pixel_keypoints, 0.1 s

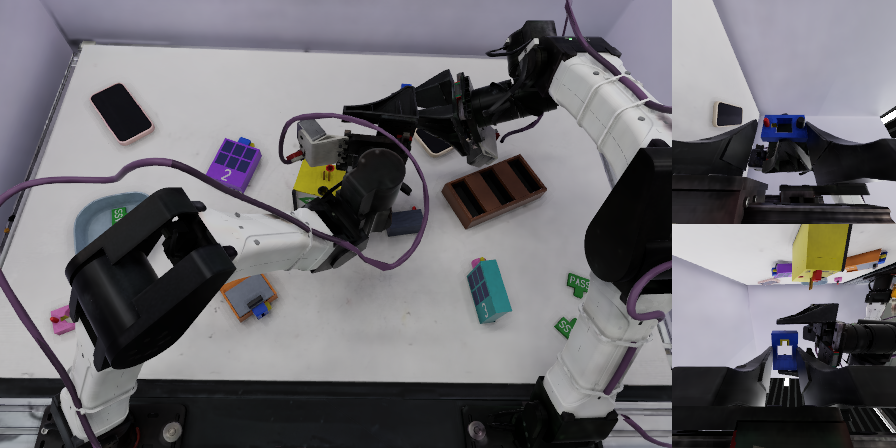R 112 -171 644, -88 15 46, -8 89 -44, 38. L 94 -170 647, 8 -89 45, 6 -45 -89, 77. Camera 698, 3 -44 -90

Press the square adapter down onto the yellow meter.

R656296500573324487573339513 L561431496567296492556361494
